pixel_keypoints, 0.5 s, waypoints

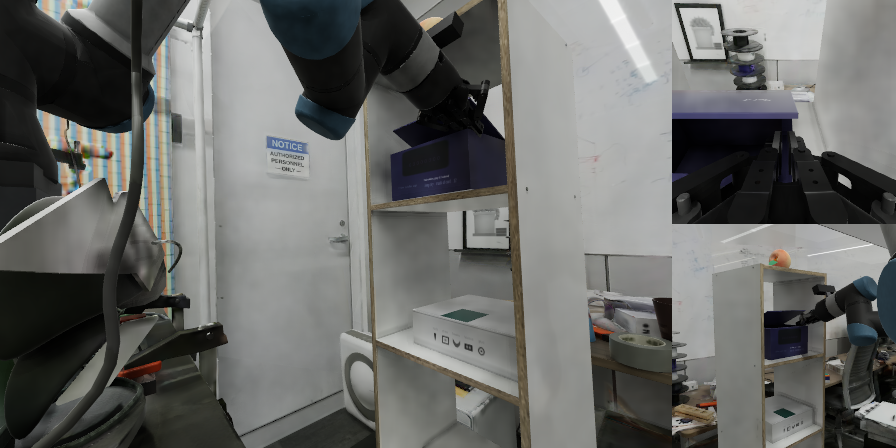R 237 -167 497, 76 39 52, 58 -5 -81, 5. Camera -56, -4 -100 3

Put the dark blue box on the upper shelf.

R595297502628364498639359506
